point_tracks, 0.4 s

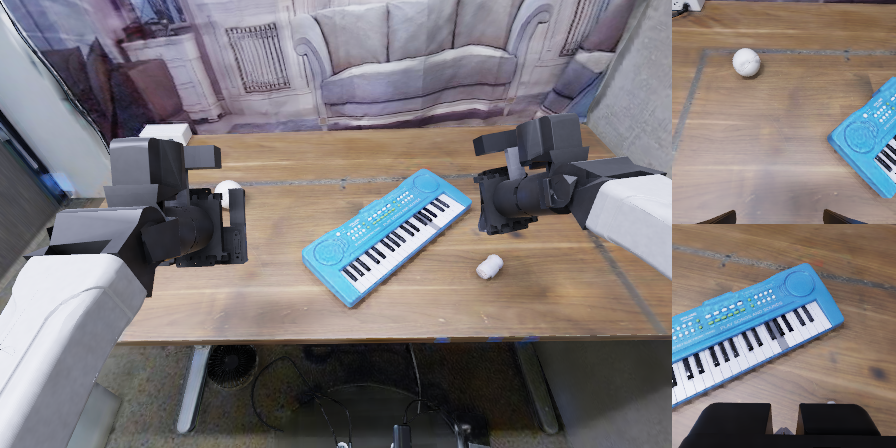R 262 7 614, -13 2 99, 97 -20 13, 0. L -182 44 529, 0 -6 100, 100 -4 0, 74. Camera 634, -3 -69 -73
0: (529.6, 227.1, 0.495)
1: (478.0, 228.9, 0.613)
2: (488.3, 226.6, 0.616)
10: (182.9, 267.4, 0.409)
11: (247.9, 251.6, 0.529)
12: (186.5, 253.9, 0.528)

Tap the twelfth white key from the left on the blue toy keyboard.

0: (489.6, 218.6, 0.566)
1: (445.4, 228.2, 0.680)
2: (453.8, 224.9, 0.685)
